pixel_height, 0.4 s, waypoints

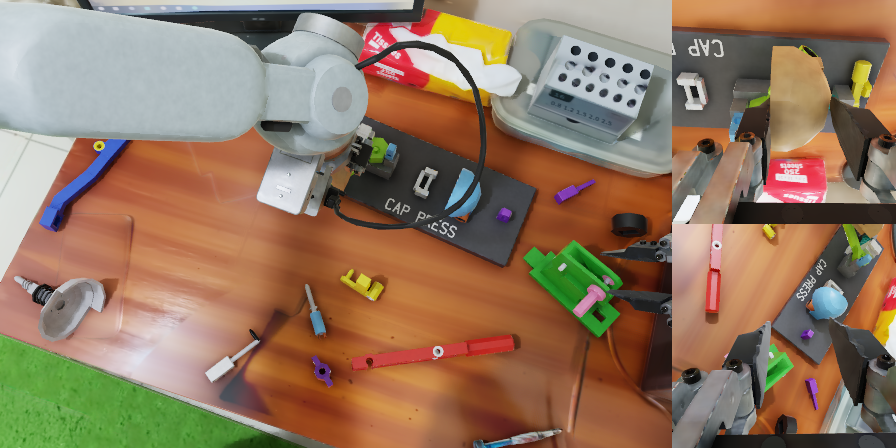R 269 595 141, -54 79 30, -18 -45 87, 36. L 5 735 321, 11 97 24, -92 0 40, 36. Camera 842, 0 95 31, 100 0 0

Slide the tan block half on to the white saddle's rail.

R615273247500500500501 L350152106500504499464
